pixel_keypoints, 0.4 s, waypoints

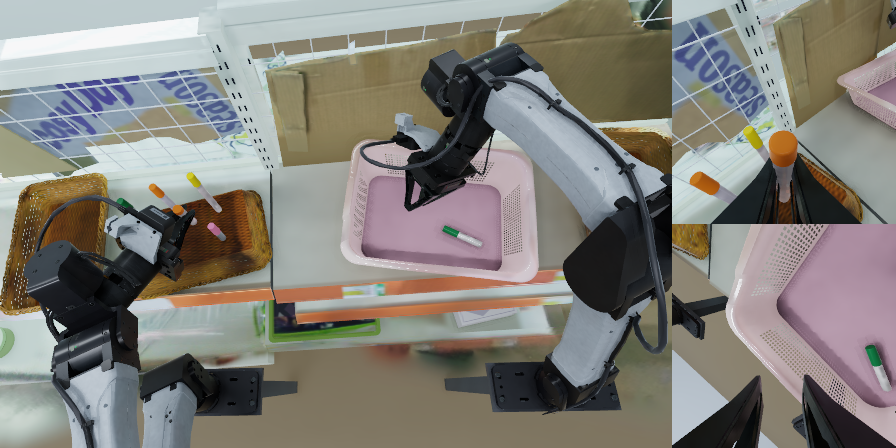R 137 -40 649, -33 61 73, 78 -26 57, 33. L -240 -15 612, 43 -72 54, 86 51 -1, 12. Camera 760, -7 -38 -92

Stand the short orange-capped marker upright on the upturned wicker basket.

R655421507620501538636469527 L273586563333508566324503573
